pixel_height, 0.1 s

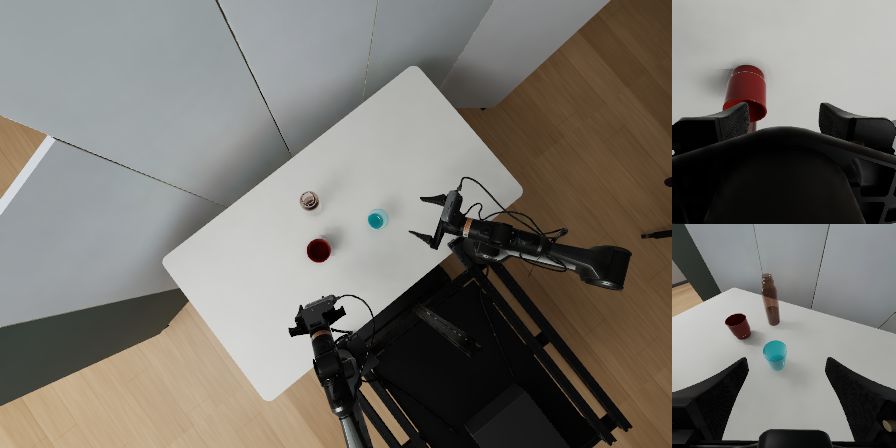R 247 943 101, -82 49 29, 35 3 94, 100. L -69 964 -163, -23 84 48, -93 -4 -36, 63. Camera 1164, 0 100 8, 100 0 0

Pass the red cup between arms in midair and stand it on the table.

R406219231509486505500 L312291193500503497491
